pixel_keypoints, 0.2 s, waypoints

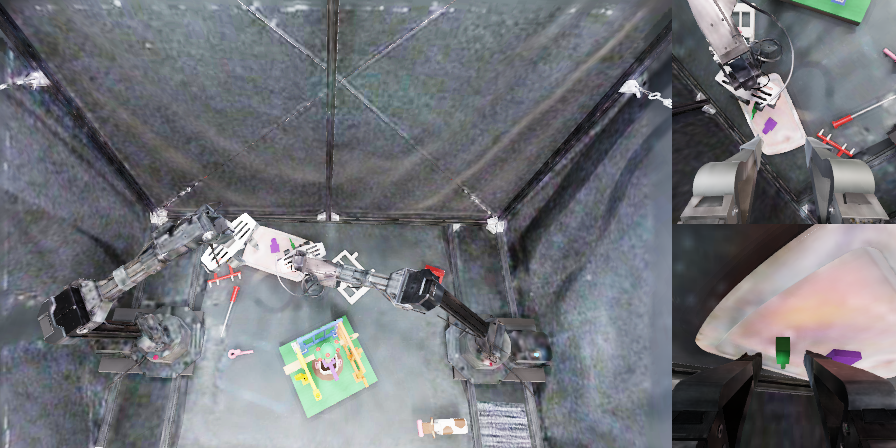R -138 85 1318, -28 -11 95, -90 37 -22, 32. L -223 77 1008, 20 31 93, -67 74 -10, 38. Camera 1249, 3 -44 -90

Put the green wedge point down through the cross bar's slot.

R466549506467533506450544505 L393526500405559500422530501
